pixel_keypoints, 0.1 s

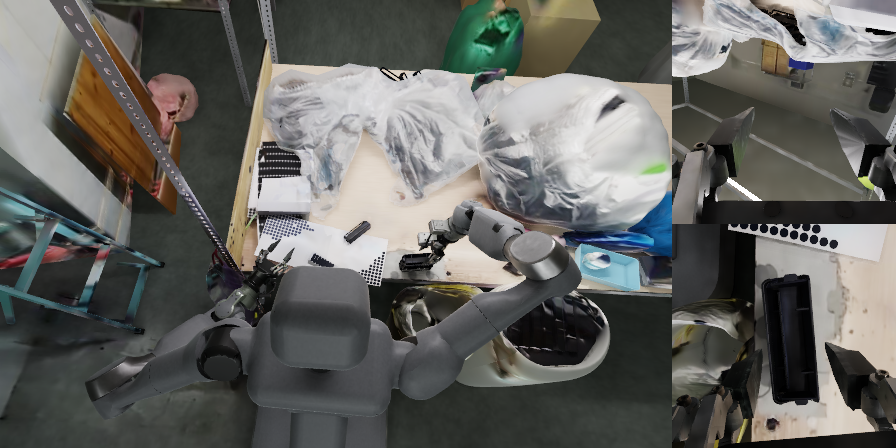R 319 118 1337, -27 47 84, -10 -88 46, 53. L -177 76 1279, 57 -72 39, -82 -46 35, 62. Camera 1342, 2 -46 -89

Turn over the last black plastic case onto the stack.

R597516491584550495580527489 L428572500440523501460542499
